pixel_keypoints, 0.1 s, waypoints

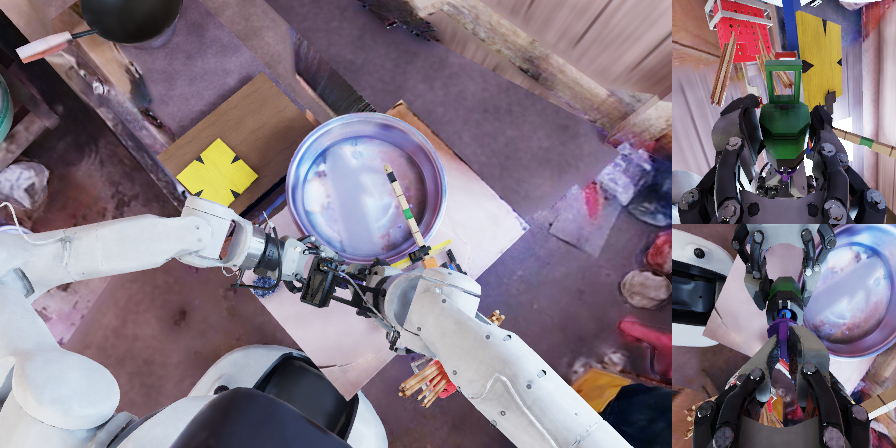R 32 93 879, -41 -7 91, 31 -95 7, 8. L -4 88 961, 85 31 42, 31 -95 7, 43. Camera 1176, 0 -23 -97

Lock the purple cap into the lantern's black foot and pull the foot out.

R554604505517593505520575504 L438544499499565499496581502
